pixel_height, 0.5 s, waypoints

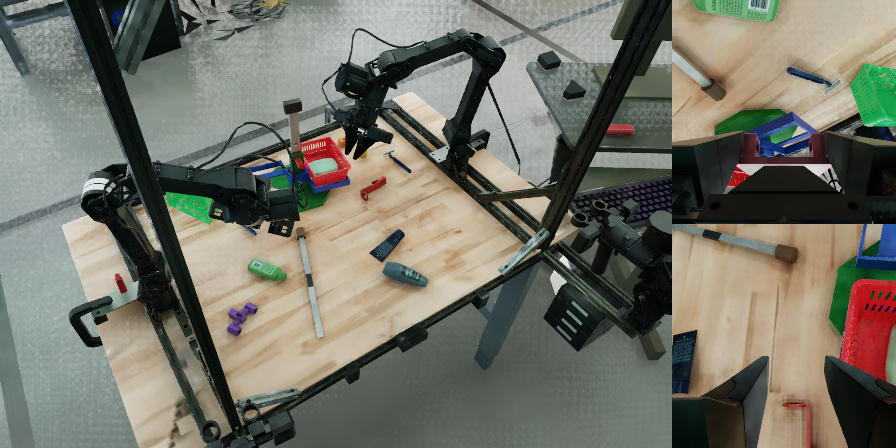R 43 867 1037, -35 80 -48, -58 22 78, 31. L -190 881 820, -6 77 64, -97 -20 16, 66. Camera 1036, 0 74 67, 100 0 0

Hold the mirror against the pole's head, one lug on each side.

R340200184494492479499 L277230138509553542459
